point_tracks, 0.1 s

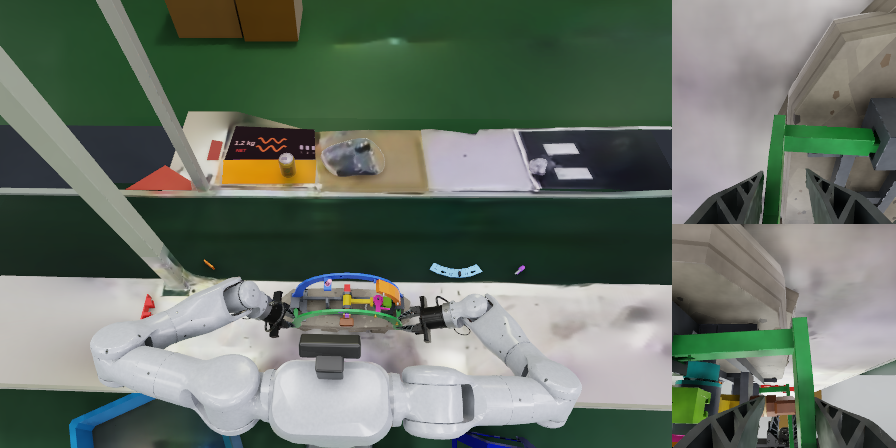R 200 314 1251, -86 27 44, -1 84 -54, 24. L -130 311 1260, 52 47 72, 2 -84 53, 23. Camera 1317, -2 -53 -85
0: (436.0, 316.7, 1.199)
1: (398.7, 316.5, 1.263)
2: (399.8, 330.0, 1.239)
10: (271.0, 309.9, 1.175)
11: (295.6, 315.1, 1.272)
12: (294.6, 328.2, 1.249)

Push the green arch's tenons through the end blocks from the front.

0: (436.4, 314.4, 1.201)
1: (399.3, 314.1, 1.266)
2: (400.1, 327.0, 1.243)
10: (271.2, 307.8, 1.178)
11: (295.7, 313.0, 1.276)
12: (294.7, 325.9, 1.253)
